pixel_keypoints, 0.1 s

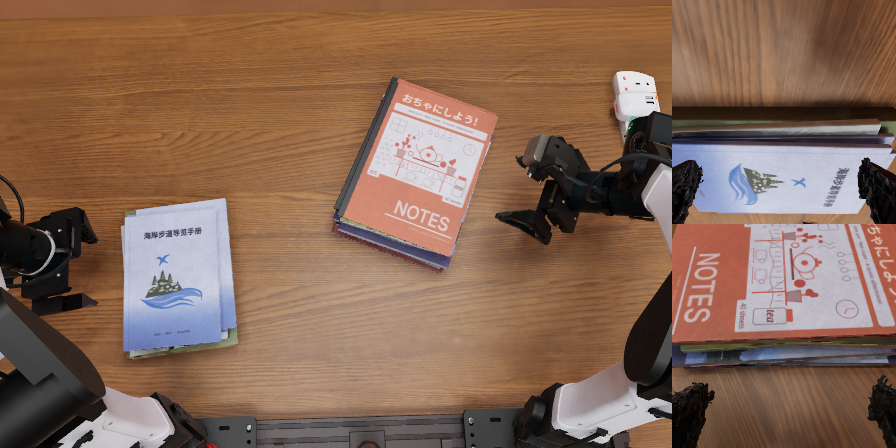R 267 -51 839, -69 -9 72, 40 -87 28, 89. L -358 68 817, 24 28 93, -13 -94 32, 89. Camera 897, 0 -32 -95

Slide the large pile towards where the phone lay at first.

R755458514663502511686406514 L193540500255515501254627499
